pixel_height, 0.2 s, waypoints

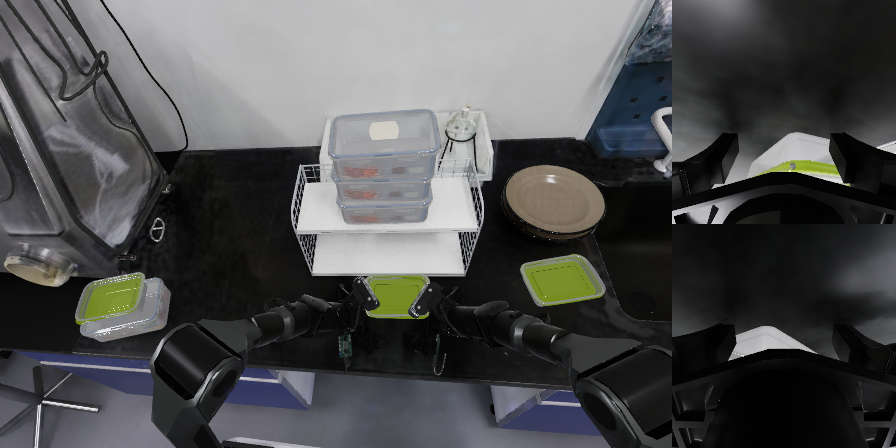R 92 793 319, -49 78 39, -61 1 -79, 85. L -15 792 327, 57 78 27, -43 0 90, 86. Camera 813, -10 79 61, 99 13 0

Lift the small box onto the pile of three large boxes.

R423313049500500501501 L372313049500501500501
